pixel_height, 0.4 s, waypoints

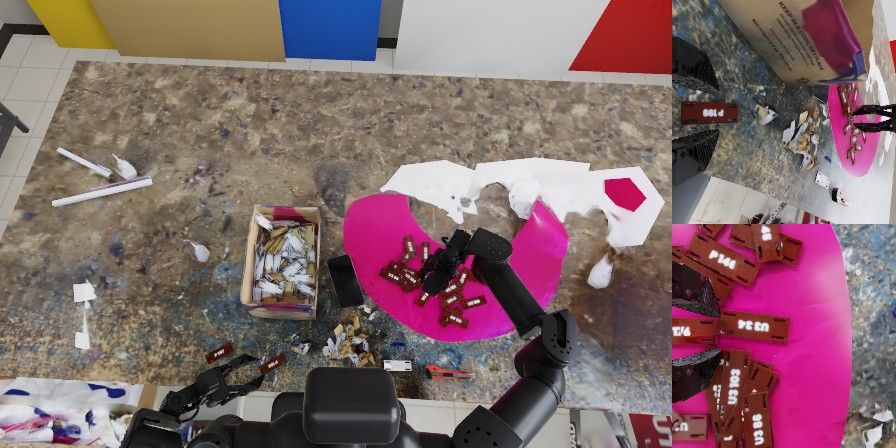R 298 1266 371, -7 99 -9, -83 -1 56, 36. L -214 1227 111, 72 56 41, 49 1 -87, 38. Camera 1280, 0 91 41, 100 0 0

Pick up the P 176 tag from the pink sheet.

R437272012499500500498 L260368053499500500501
